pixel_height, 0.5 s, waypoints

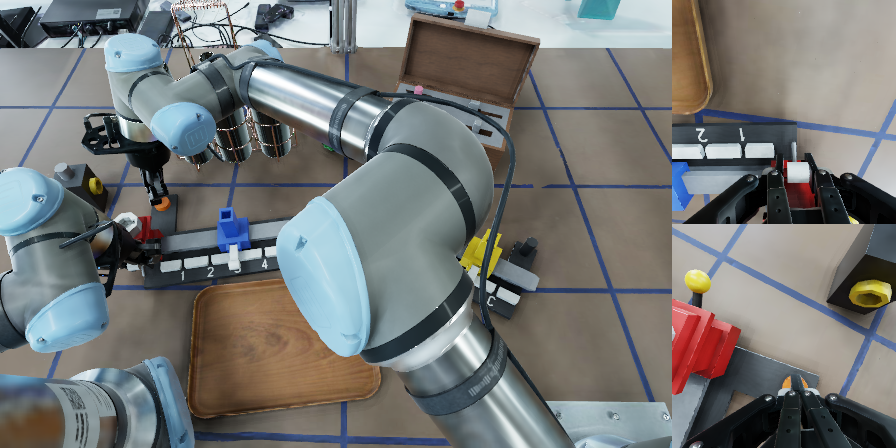R -365 667 487, -22 97 -13, -50 0 87, 0. L -353 656 338, -4 97 26, -99 0 -16, 27. Camera 702, -1 84 54, 100 1 0

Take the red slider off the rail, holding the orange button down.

R156199034500500500499 L103269046500500500473
